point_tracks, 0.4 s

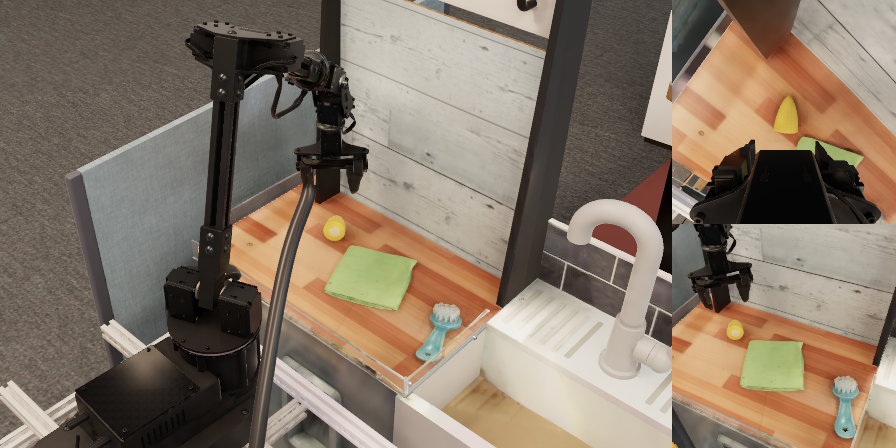R -6 -56 1206, 2 78 62, 100 0 -3, 49. Camera 778, 0 -80 -60
0: (330.0, 106.2, 1.131)
1: (306.5, 182.6, 1.206)
2: (357.0, 182.6, 1.205)

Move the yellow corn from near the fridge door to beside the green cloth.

0: (329.6, 106.7, 1.131)
1: (305.1, 184.6, 1.203)
2: (356.1, 184.8, 1.202)
